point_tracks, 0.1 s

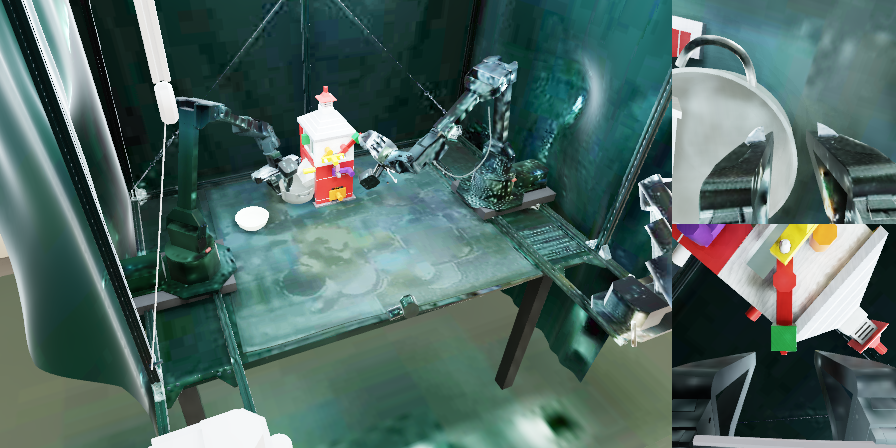R 87 -237 1424, -54 -38 75, -60 -45 -66, 41. L -170 -102 1566, 23 84 49, -78 46 -43, 24. Camera 936, 0 -78 -62
0: (392.1, 153.2, 1.334)
1: (371.9, 147.8, 1.445)
2: (360.0, 136.0, 1.404)
10: (271.3, 157.5, 1.508)
11: (276.7, 194.8, 1.557)
12: (288.0, 188.9, 1.576)

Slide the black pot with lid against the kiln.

0: (392.1, 153.1, 1.334)
1: (372.0, 147.8, 1.445)
2: (359.9, 135.9, 1.404)
10: (270.6, 155.5, 1.505)
11: (275.9, 193.1, 1.554)
12: (287.5, 187.0, 1.573)
